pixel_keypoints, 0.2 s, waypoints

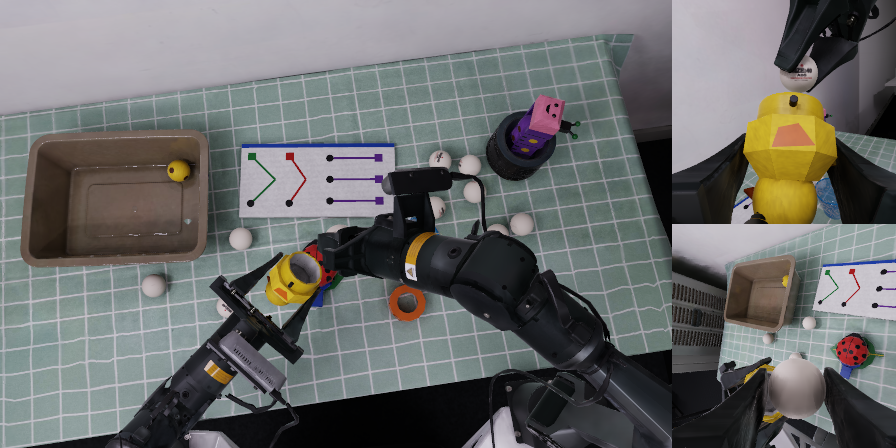R 8 19 674, -60 -11 79, 80 -12 59, 39. L -53 70 720, 68 -73 4, 73 68 -1, 58. Camera 1002, 0 -23 -97

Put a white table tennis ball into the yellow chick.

R558563483468541481505534481 L394686500478609500439554500
